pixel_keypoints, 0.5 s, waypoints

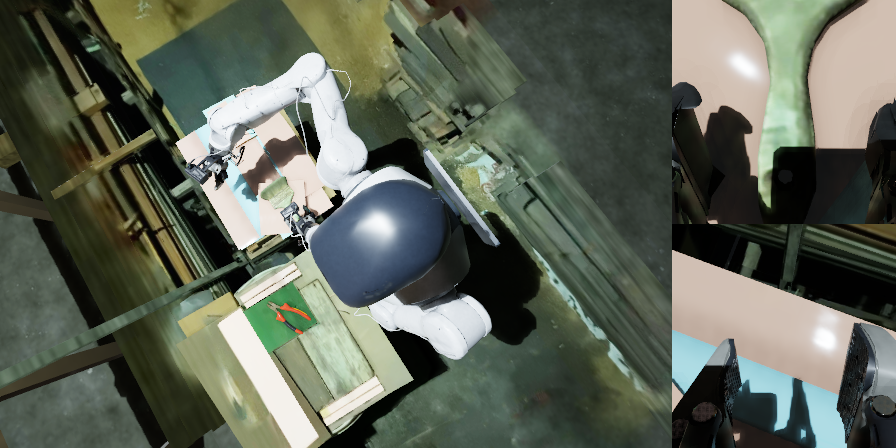R -452 -145 1142, -44 70 56, -80 -59 10, 53. L -165 -38 1300, -51 -45 73, 75 -65 13, 78. Camera 1297, 0 -17 -99

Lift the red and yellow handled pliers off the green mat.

R383400501384451500367431501 L472503459469469462448496461
